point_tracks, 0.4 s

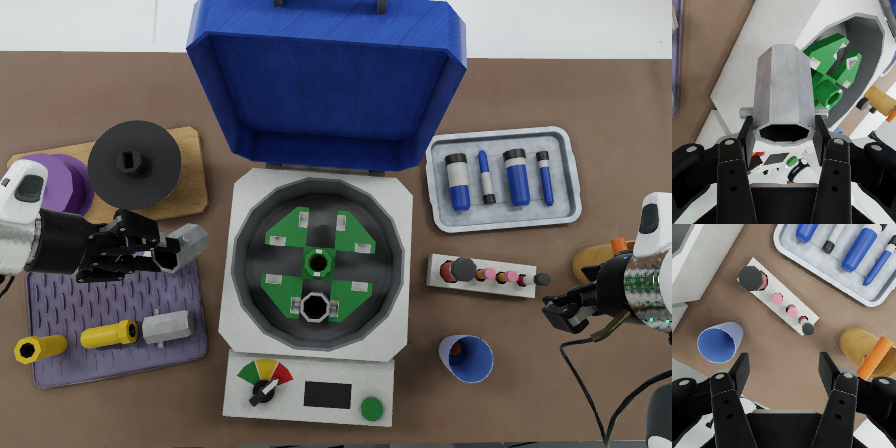R 315 88 580, -2 16 99, 83 -55 10, 67. L -248 45 619, 64 17 75, 69 -56 -47, 49. Camera 851, 2 -16 -99
0: (631.9, 288.7, 0.462)
1: (544.6, 307.8, 0.576)
2: (594.5, 271.2, 0.585)
10: (71.6, 244.3, 0.529)
11: (175.9, 242.6, 0.603)
12: (152.0, 267.8, 0.635)

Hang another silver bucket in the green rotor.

0: (632.0, 288.6, 0.462)
1: (544.7, 307.7, 0.576)
2: (594.4, 271.2, 0.585)
10: (117.6, 240.4, 0.525)
11: (207.1, 244.7, 0.613)
12: (198.3, 260.4, 0.620)
